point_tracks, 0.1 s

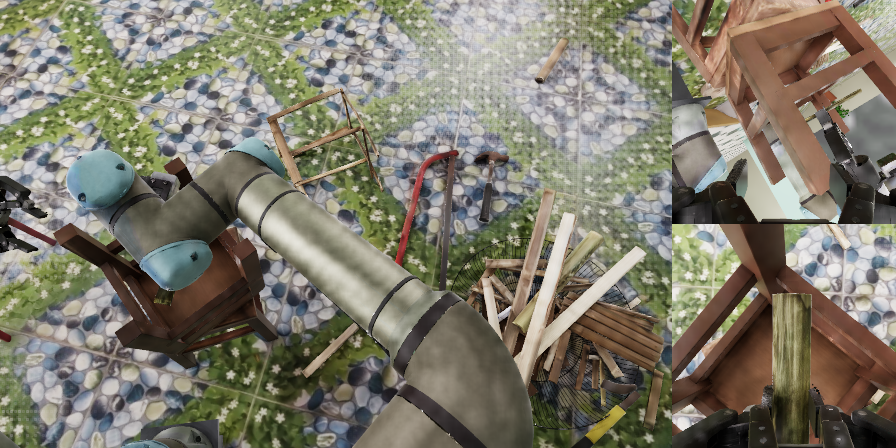R -301 52 815, -3 34 94, 98 19 -4, 31. L -565 15 801, 89 45 3, 44 -87 -19, 68. Camera 1187, 0 -40 -91
0: (155.0, 230.4, 0.702)
1: (165.2, 248.6, 0.816)
2: (190.9, 253.8, 0.814)
10: (-23.7, 203.3, 0.798)
11: (42.4, 211.4, 0.793)
12: (27.8, 252.4, 0.810)

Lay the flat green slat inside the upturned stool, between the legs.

0: (166.4, 251.4, 0.792)
1: (177.4, 269.9, 0.903)
2: (196.3, 271.6, 0.901)
10: (-23.8, 203.3, 0.798)
11: (42.3, 211.4, 0.793)
12: (27.7, 252.3, 0.810)
